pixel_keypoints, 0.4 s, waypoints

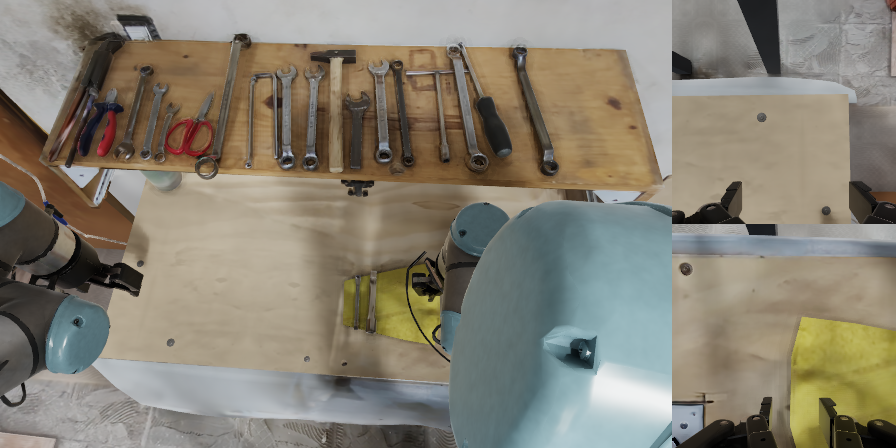R 207 138 841, 5 43 90, -100 -4 8, 42. L -390 114 763, 5 44 90, -100 -5 8, 87. Camera 893, -5 -44 -90

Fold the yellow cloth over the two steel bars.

R614580511617610510588608510 L210561493224594494285601494
